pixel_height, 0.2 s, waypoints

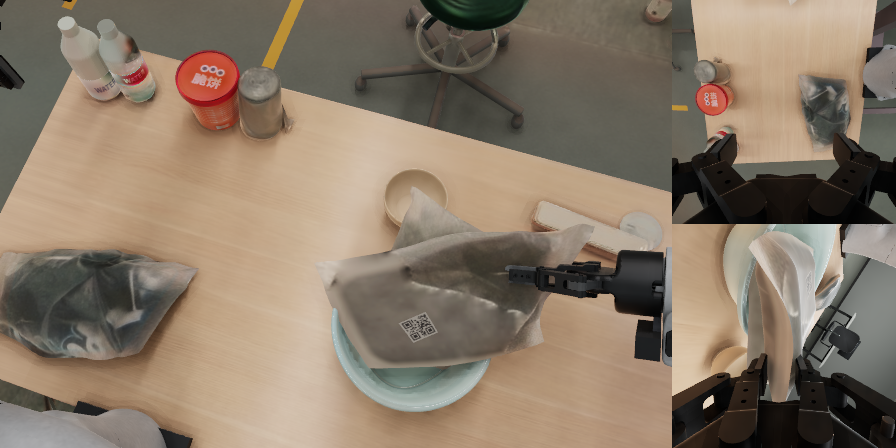R 239 709 213, -87 44 22, -49 -79 -38, 23. L -250 389 323, 1 100 2, -30 2 -96, 85. Camera 872, 0 93 37, 100 0 0

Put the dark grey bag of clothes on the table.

R532266200499501498477 L035034483500500500500
